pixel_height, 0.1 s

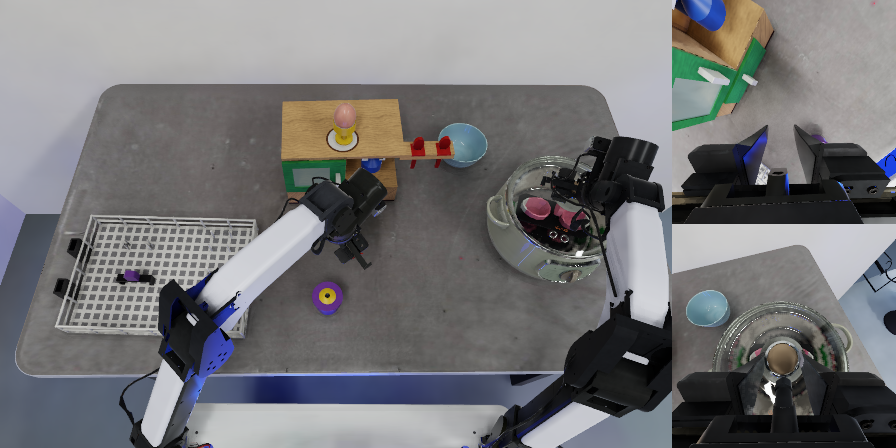R 470 731 449, 20 82 54, 94 0 -34, 45. L 11 783 376, 3 95 30, 59 22 -78, 37. Camera 915, 1 89 46, 100 -1 0

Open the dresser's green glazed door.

R576192184500500500455 L340216149513458485499
